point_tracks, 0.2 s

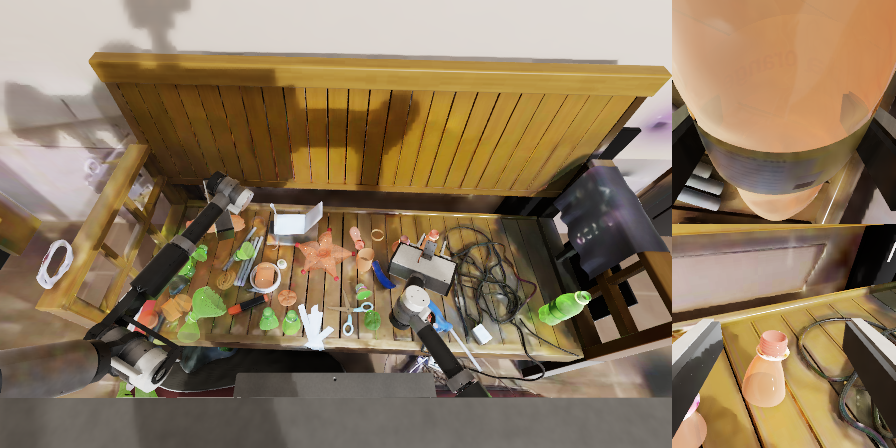R 270 49 889, 45 -51 73, 89 34 -31, 50. L -351 -3 971, -29 31 91, -32 -92 21, 48. Base. Head 0 57. Camera 924, 0 -54 -84
0: (422.3, 267.8, 0.801)
1: (421.1, 237.1, 0.900)
2: (445.9, 246.1, 0.878)
10: (219.0, 209.2, 0.862)
11: (217.8, 212.7, 0.978)
12: (223.2, 233.4, 0.964)
base: (0.000, 0.000, 0.000)
head: (0.000, 0.998)

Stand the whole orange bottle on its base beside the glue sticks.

0: (422.4, 267.9, 0.801)
1: (421.3, 237.2, 0.900)
2: (445.9, 246.1, 0.878)
10: (224.5, 209.5, 0.863)
11: (219.1, 211.0, 0.974)
12: (219.0, 230.8, 0.960)
base: (0.000, 0.000, -0.001)
